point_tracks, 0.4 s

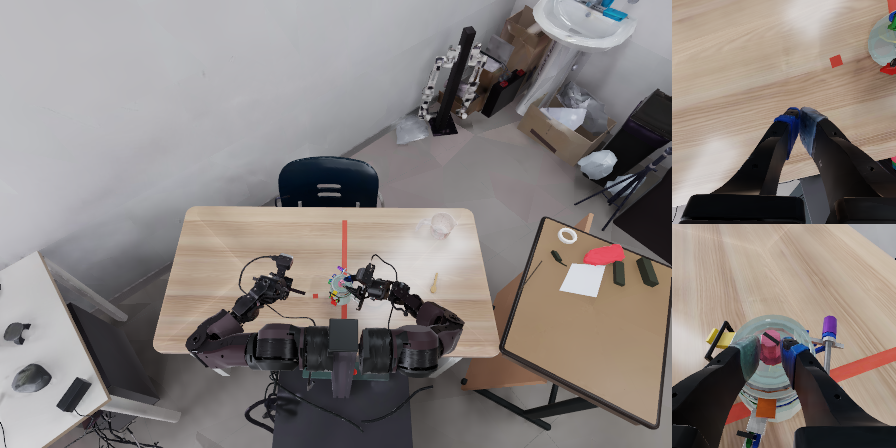R 28 199 1292, -89 -12 45, 35 -80 48, 14. L -163 196 1225, 12 12 99, 96 25 -14, 0. Camera 1337, 0 -51 -86
0: (376.9, 289.0, 1.238)
1: (342.4, 286.6, 1.283)
2: (345.8, 277.8, 1.300)
10: (275.5, 286.3, 1.106)
11: (288.6, 285.5, 1.223)
12: (282.8, 283.8, 1.226)

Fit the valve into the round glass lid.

0: (376.6, 289.5, 1.239)
1: (342.3, 286.5, 1.286)
2: (345.5, 278.5, 1.301)
